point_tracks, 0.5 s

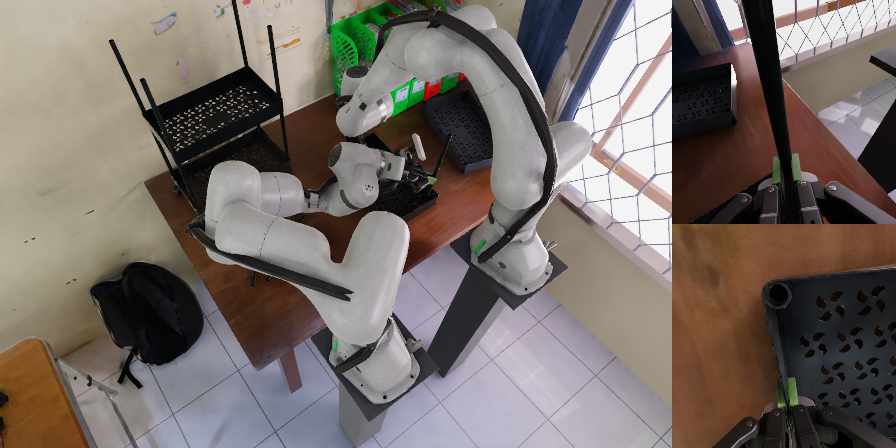R 54 -266 1615, -3 53 85, 57 71 -42, 4. L 288 -138 1382, 85 13 51, 21 80 -56, 11. Camera 1219, -1 -56 -83
0: (353.1, 125.4, 1.513)
1: (349.2, 147.2, 1.620)
2: (353.1, 151.5, 1.610)
10: (399.8, 171.0, 1.321)
11: (432.2, 182.4, 1.373)
12: (428.9, 174.7, 1.391)

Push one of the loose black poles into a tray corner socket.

0: (353.1, 125.4, 1.513)
1: (349.5, 147.5, 1.619)
2: (352.8, 151.1, 1.611)
10: (404.8, 171.7, 1.337)
11: (437.5, 180.6, 1.387)
12: (435.4, 175.7, 1.398)
